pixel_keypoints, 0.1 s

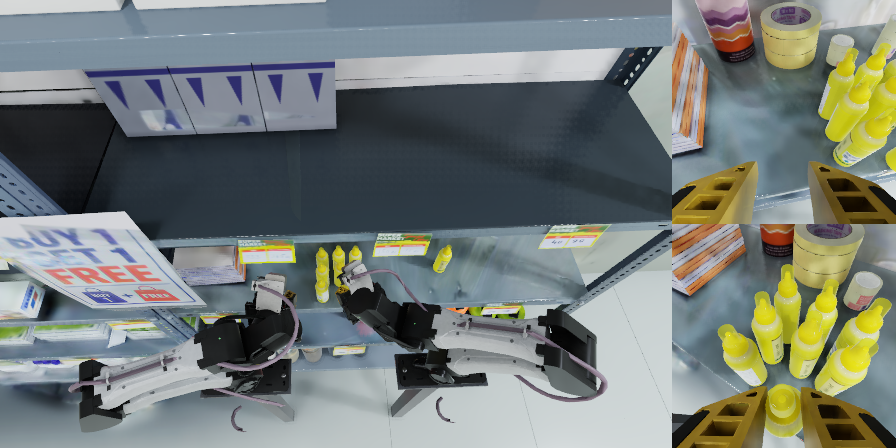R 27 151 926, -46 -30 83, 83 -48 29, 20. L -132 162 907, 13 -46 88, 99 12 -9, 31. Camera 984, -1 -52 -85

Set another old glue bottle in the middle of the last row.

R535631506505594507514586502 L429658500453606500434602499
